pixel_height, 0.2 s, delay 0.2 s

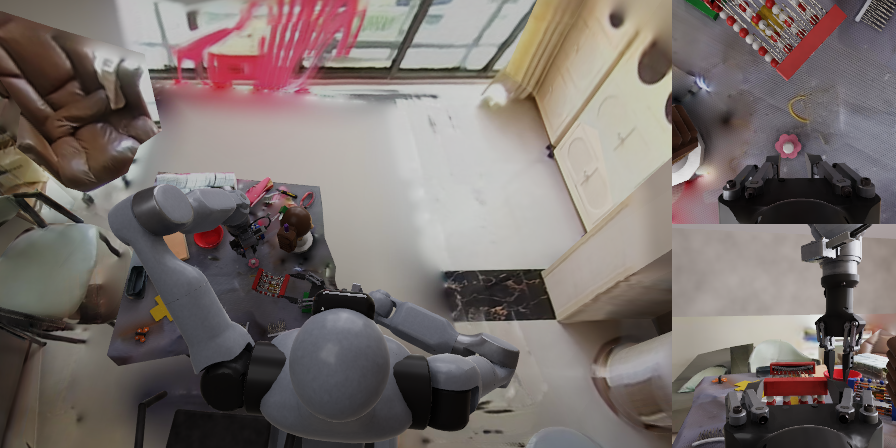R -147 1153 472, -97 -1 25, 25 0 97, 71. L -284 1195 599, -1 100 0, -86 -1 -51, 28. Camera 1291, 1 86 52, 100 -1 0

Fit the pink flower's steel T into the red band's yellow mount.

R286286138500500500483 L250254087500506499500
